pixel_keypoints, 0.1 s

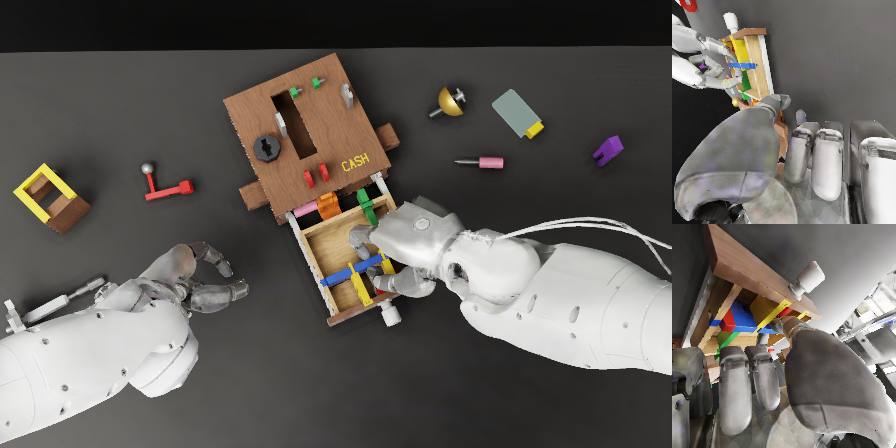R 40 52 997, -38 30 87, 36 92 -16, 8, tips -45 -83 191, -41 -97 189, -23 -75 100, -5 -78 94, 15 -85 83. L -131 70 984, 61 17 77, -65 -44 61, 20, tips -40 83 194, -39 110 193, -17 77 102, 2 78 96, 21 80 84. Camera 1026, 0 -23 -97

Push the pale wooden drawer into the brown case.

R570515501526546500531567501t500500500i500499500 L327564500390569501409593499t500500500i500499500m500500500l500500500
